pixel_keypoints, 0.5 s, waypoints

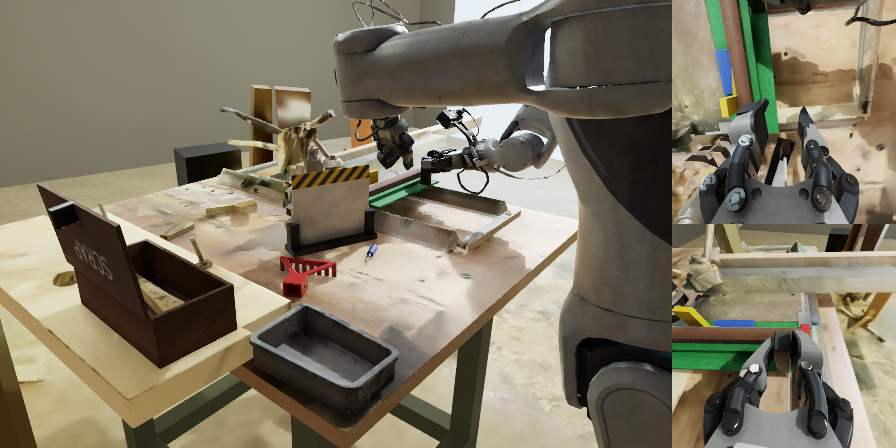R 230 -154 1262, -74 1 68, 65 -28 71, 20. L 147 -137 1118, 35 68 64, 71 25 -65, 32. Camera 427, 0 -93 -37

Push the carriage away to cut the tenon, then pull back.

R654407472607416479610413469 L550343499576411498555404501
